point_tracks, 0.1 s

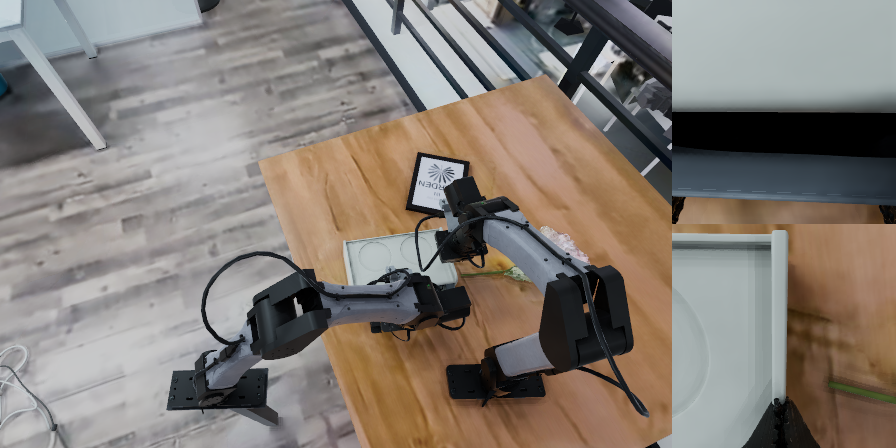R 269 71 954, -1 35 94, 99 -13 6, 3. L 137 207 936, -7 22 97, 99 -9 9, 94. Camera 952, -2 -51 -86
0: (466.4, 238.2, 0.841)
1: (445.8, 255.0, 0.953)
2: (455.4, 253.6, 0.954)
10: (408.3, 313.9, 0.819)
11: (419.9, 311.1, 0.941)
12: (371.4, 316.8, 0.931)

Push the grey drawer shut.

0: (466.7, 239.5, 0.841)
1: (447.1, 257.3, 0.952)
2: (455.4, 256.1, 0.953)
10: (408.1, 306.3, 0.821)
11: (421.1, 302.5, 0.943)
12: (372.8, 309.5, 0.935)
